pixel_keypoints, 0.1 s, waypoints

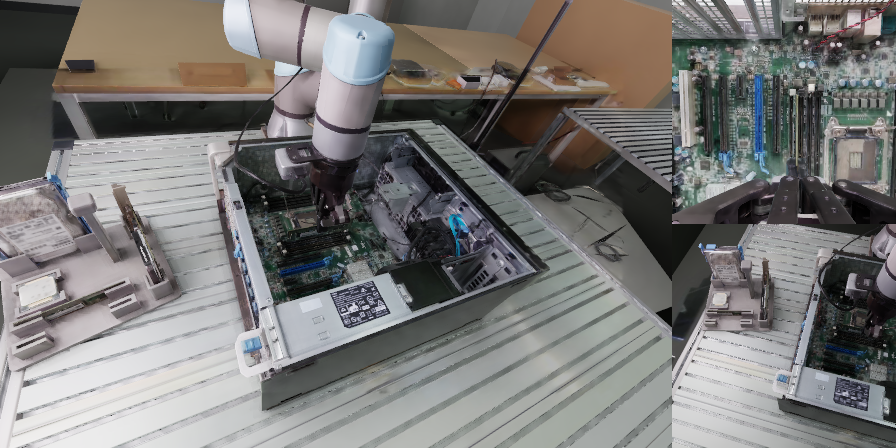R -26 3 546, -18 66 73, -39 -73 57, 2. Camera 500, 18 -66 -73

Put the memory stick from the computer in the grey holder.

R497425490488506495485496489
